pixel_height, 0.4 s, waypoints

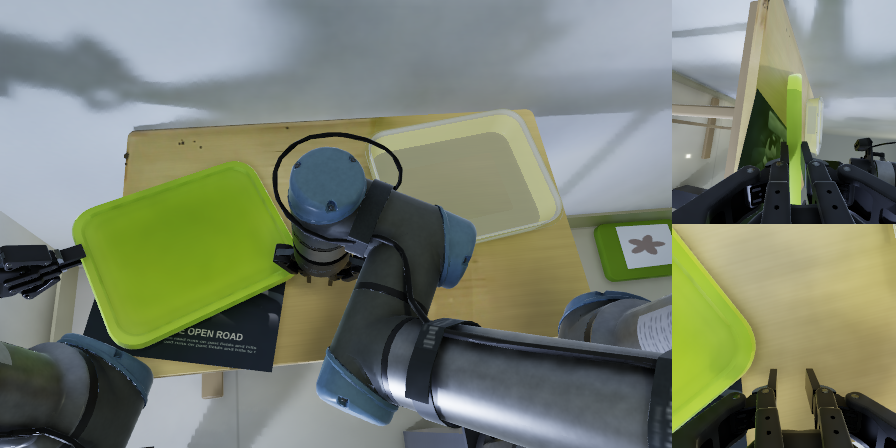R 15 714 219, 1 100 0, 99 -1 -13, 28. L -351 690 237, 83 28 48, 24 -96 14, 12. Camera 753, 5 92 40, 100 -5 0

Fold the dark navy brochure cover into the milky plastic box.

R321276039500500500499 L059215145501500499488
